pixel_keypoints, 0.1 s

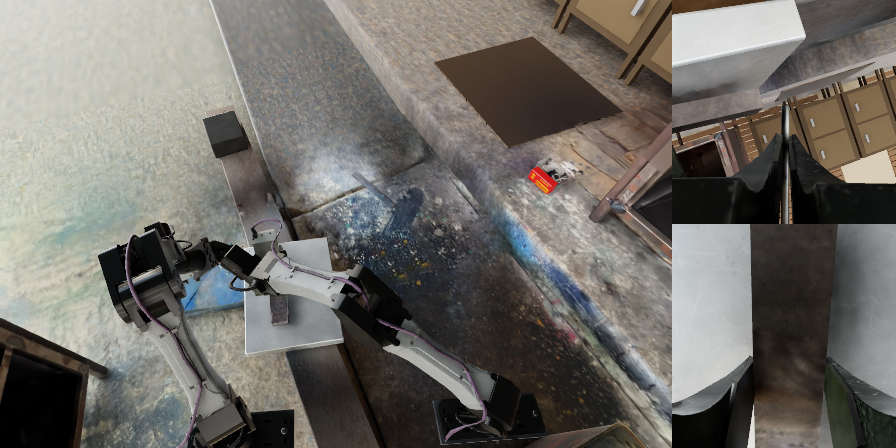R -160 157 1027, -3 -3 100, 98 -19 2, 45. L -283 74 1038, 47 -2 88, -45 -87 22, 5. Camera 1266, -2 -56 -83

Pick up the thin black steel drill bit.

R437602511427594510460584510 L362546500396536499398544501
